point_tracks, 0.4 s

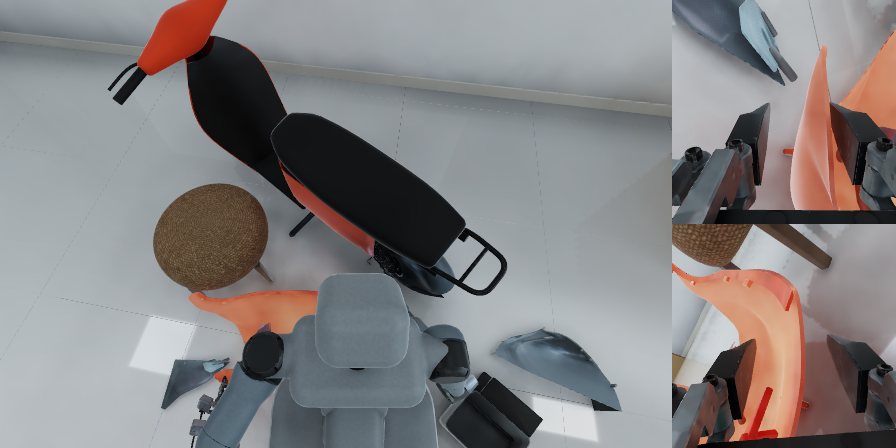R -34 334 1469, -94 -6 33, 33 -9 94, 49. L -433 608 1309, -26 -26 93, 34 -93 -16, 37. Camera 1587, -2 -47 -88
0: (354.9, 305.3, 1.429)
1: (325.3, 304.1, 1.436)
2: (330.9, 299.2, 1.501)
10: (221.4, 405.7, 1.197)
11: (225.3, 375.8, 1.305)
12: (221.1, 388.5, 1.314)

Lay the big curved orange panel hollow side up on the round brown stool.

0: (347.7, 304.1, 1.440)
1: (318.7, 302.7, 1.451)
2: (324.0, 298.4, 1.508)
10: (234.7, 404.0, 1.219)
11: (228.5, 374.1, 1.310)
12: (224.5, 386.7, 1.320)
